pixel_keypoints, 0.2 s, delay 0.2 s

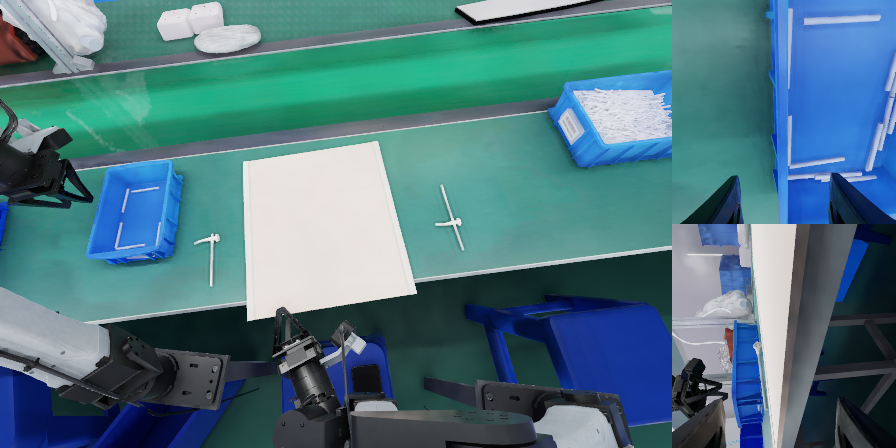R -85 169 533, -42 -73 53, 14 53 84, 55. L -475 -45 546, 20 41 89, 97 -20 -13, 44. Camera 556, -5 -41 -91

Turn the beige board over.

R480729514450617509462636516 L160404500256457499223469501
